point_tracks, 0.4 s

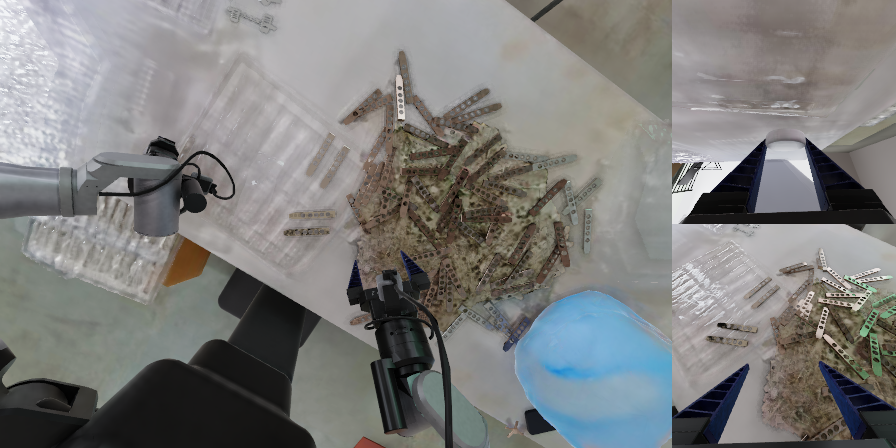R 96 79 651, -15 -75 64, 98 -22 -3, 103. L -428 -156 692, -46 -37 81, -45 88 15, 55. Camera 756, 0 18 -98
0: (394.0, 310.0, 0.573)
1: (352.3, 265.1, 0.652)
2: (406.3, 253.4, 0.649)
10: (153.3, 169.2, 0.596)
11: (149.8, 172.4, 0.698)
12: (161.3, 143.5, 0.687)

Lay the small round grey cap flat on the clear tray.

0: (394.0, 309.9, 0.573)
1: (352.0, 265.1, 0.652)
2: (406.3, 253.3, 0.649)
10: (179.0, 154.4, 0.587)
11: (176.6, 151.8, 0.688)
12: (181.9, 138.4, 0.683)
